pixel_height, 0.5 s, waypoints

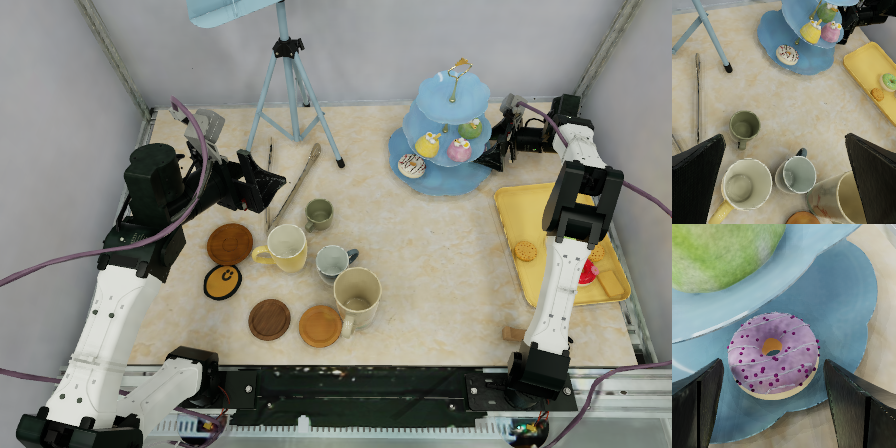R 329 911 729, -87 31 39, 42 2 91, 72. L -148 625 452, 63 25 74, 77 -37 -53, 89. Camera 950, -3 87 49, 100 4 0

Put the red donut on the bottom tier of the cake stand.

R497139082501505502501 L262175325
